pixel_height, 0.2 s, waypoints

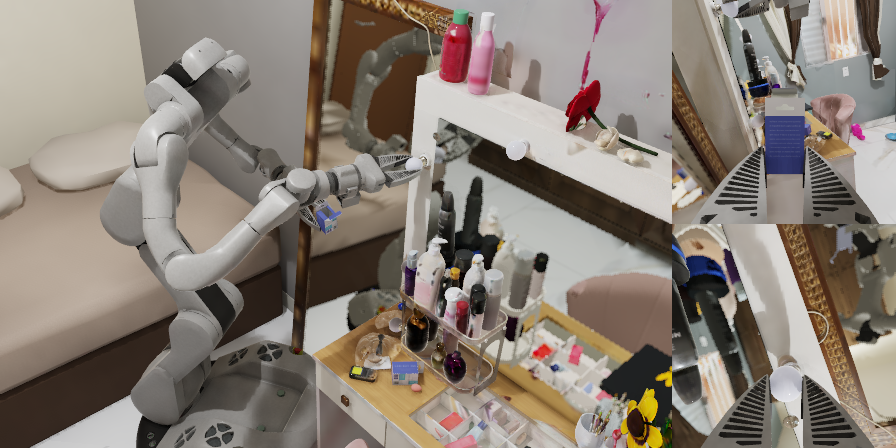R 199 931 1630, 87 8 49, -44 -33 83, 40. L -32 1242 1825, 58 19 -79, -81 21 -54, 51. Camera 1579, 0 56 83, 100 0 0

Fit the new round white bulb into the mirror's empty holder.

R414165649500500500497 L326222337500500500497
